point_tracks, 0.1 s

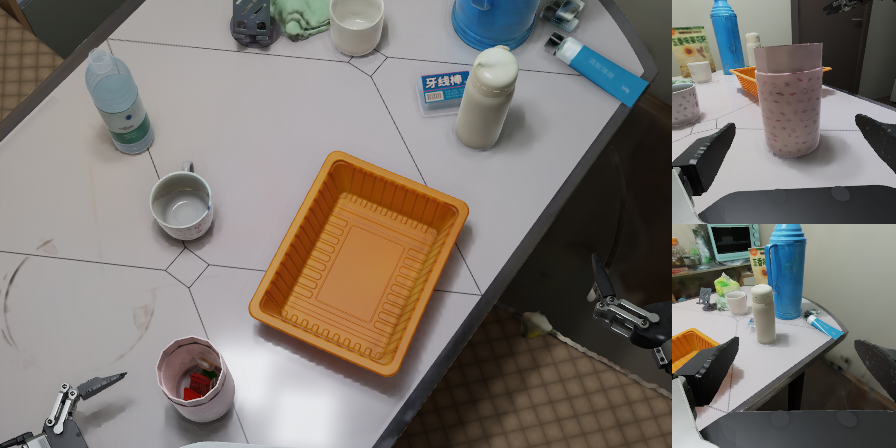R 332 26 969, -17 -77 61, 98 -17 7, 100. L -227 224 1060, 85 -44 28, 52 79 -34, 100. Camera 1132, 0 -38 -92
0: (682.5, 340.2, 0.896)
1: (584.8, 256.5, 0.965)
2: (689.7, 237.9, 0.974)
10: (53.6, 461.1, 1.026)
11: (170.3, 453.3, 1.040)
12: (125.6, 367.7, 1.080)

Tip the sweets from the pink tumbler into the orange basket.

10: (94.5, 437.0, 1.039)
11: (209.1, 429.3, 1.052)
12: (163.4, 345.5, 1.092)
